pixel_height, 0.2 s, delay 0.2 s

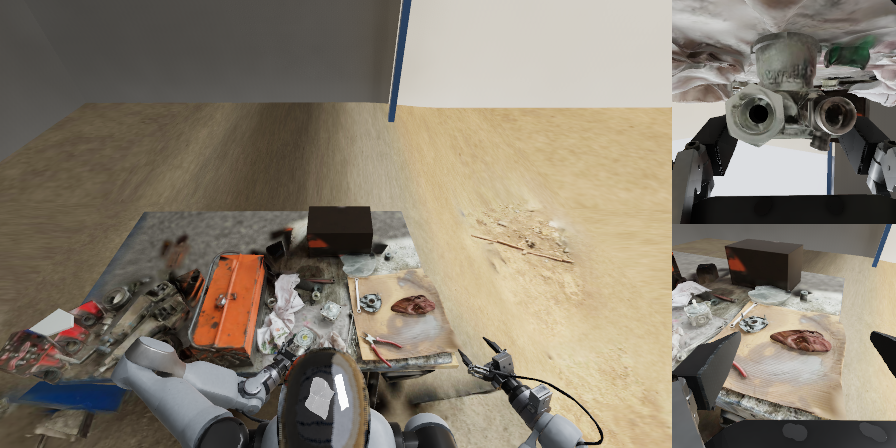R 433 950 399, -37 26 89, 92 -3 39, 98. L -138 1183 503, 49 38 78, -85 1 53, 70. Camera 1244, 0 71 71, 100 0 0

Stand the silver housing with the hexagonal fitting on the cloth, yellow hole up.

L303342062500500500520
